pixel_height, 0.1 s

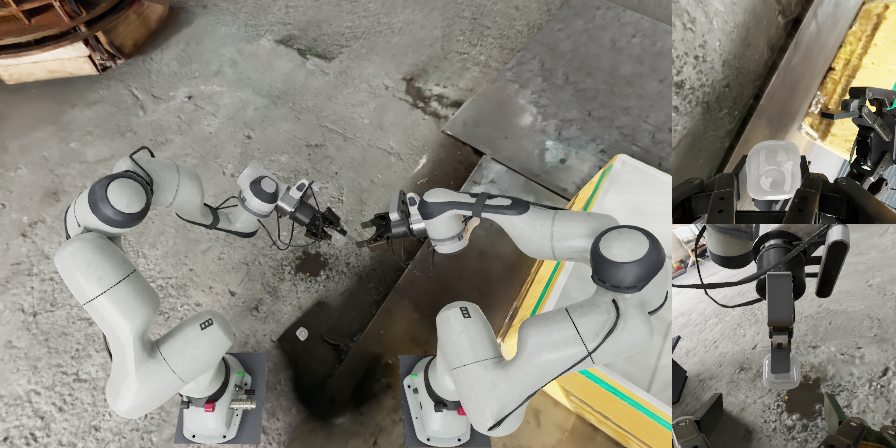R 73 1059 536, -88 47 2, 21 35 91, 88. L 12 1086 545, 81 47 -35, 55 -82 17, 46. Camera 1302, 0 88 48, 100 0 0

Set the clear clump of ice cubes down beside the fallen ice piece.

R359234244501500500500 L339237217499500501461
